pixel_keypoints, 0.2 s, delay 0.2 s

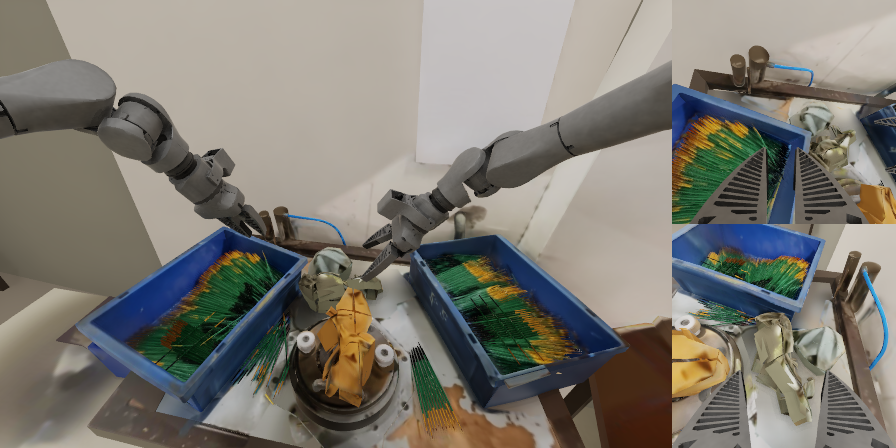R 81 96 717, -57 59 57, 11 -63 77, 105. L -206 19 689, 30 51 81, 95 -9 -30, 35. Base. Camera 636, 2 -85 -53

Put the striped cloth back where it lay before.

R557518544530588521522533526 L390471500430510498409512501 B500500500
